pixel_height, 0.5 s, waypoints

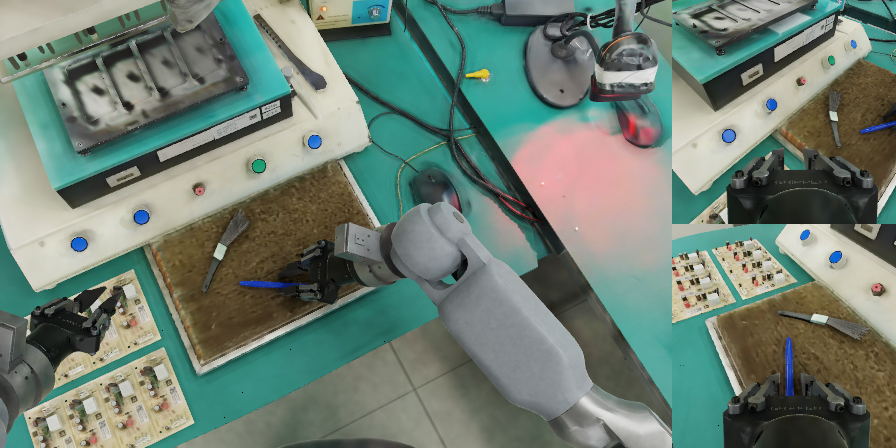R -84 1001 288, -70 72 4, 5 0 100, 25. L -313 894 243, 22 72 66, 95 1 -32, 23. Camera 1037, 0 93 36, 100 0 0

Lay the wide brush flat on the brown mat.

R285270067501503502501 L109293143500500500499
